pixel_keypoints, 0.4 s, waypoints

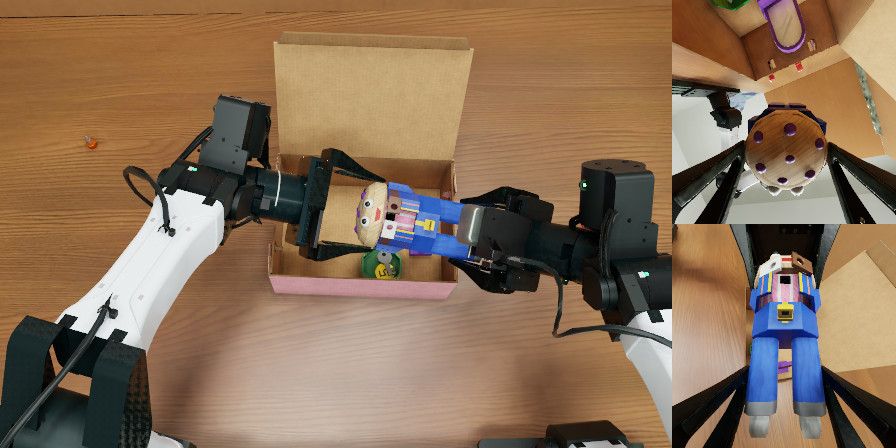R 154 10 739, -71 -16 69, 19 -98 -3, 65. L 39 -12 738, 95 18 27, 19 -98 -1, 77. Camera 902, 0 -35 -94

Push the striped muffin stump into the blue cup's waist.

R720539496618540489625486490 L438458493544421494527554494
